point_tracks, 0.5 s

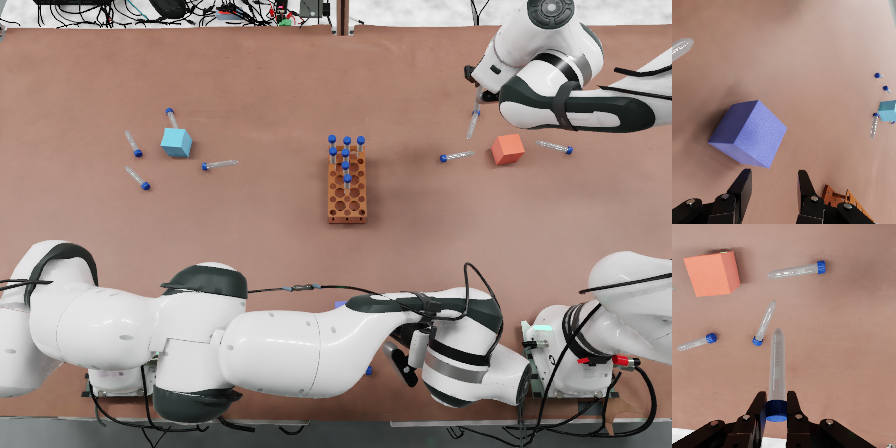R 358 -349 980, 5 -2 100, -99 9 5, 20. L 85 199 916, -62 -17 76, -40 -77 -50, 42. Camera 1045, -1 -35 -94
0: (500.7, 61.8, 0.860)
1: (491.3, 79.8, 0.979)
2: (474.6, 81.7, 0.981)
10: (413.9, 331.0, 0.825)
11: (368.3, 302.3, 0.901)
12: (377.9, 320.2, 0.932)

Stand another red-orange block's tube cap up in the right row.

0: (473.9, 68.9, 0.854)
1: (458.6, 80.5, 0.973)
2: (450.6, 82.4, 0.972)
10: (416.6, 349.3, 0.821)
11: (371.3, 322.4, 0.904)
12: (378.6, 344.6, 0.923)
